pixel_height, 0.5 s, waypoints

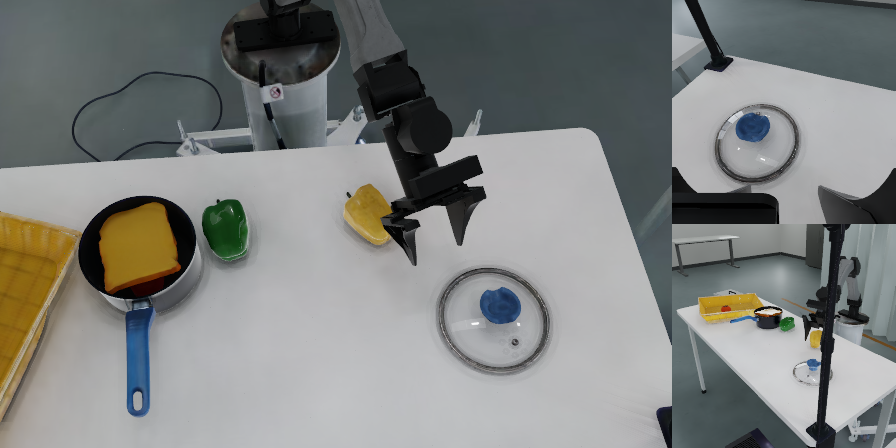R 156 877 446, 36 56 -75, -90 0 -43, 74. Camera 971, 1 87 48, 100 -1 0

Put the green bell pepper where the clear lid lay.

R309193131480522494499
